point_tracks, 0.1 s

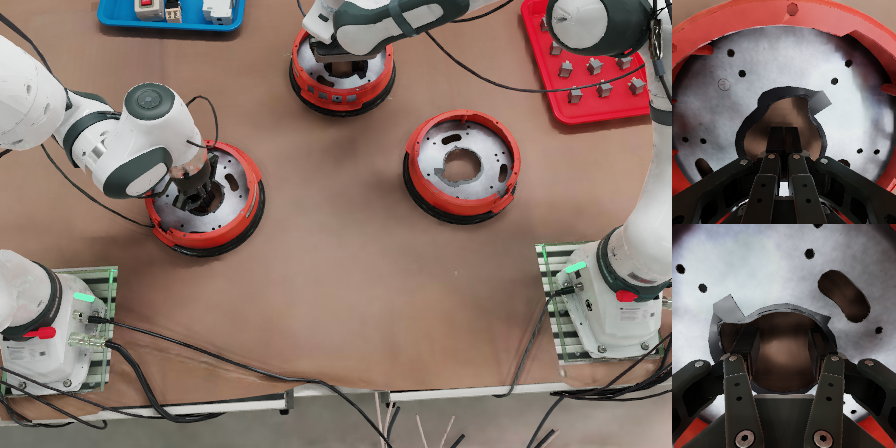R 13 -347 1269, 0 35 94, -100 9 -3, 45. L -264 -53 1153, 1 34 94, 45 -84 30, 0. Camera 1085, 0 -34 -94
0: (342.6, 32.8, 1.157)
1: (356.5, 67.4, 1.271)
2: (327.5, 69.8, 1.268)
10: (191.6, 172.8, 1.041)
11: (208.6, 193.8, 1.156)
12: (203.4, 202.0, 1.150)

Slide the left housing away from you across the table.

0: (342.5, 30.1, 1.150)
1: (356.6, 65.2, 1.263)
2: (327.3, 67.6, 1.261)
10: (192.6, 170.5, 1.041)
11: (209.5, 191.8, 1.157)
12: (204.4, 200.0, 1.151)
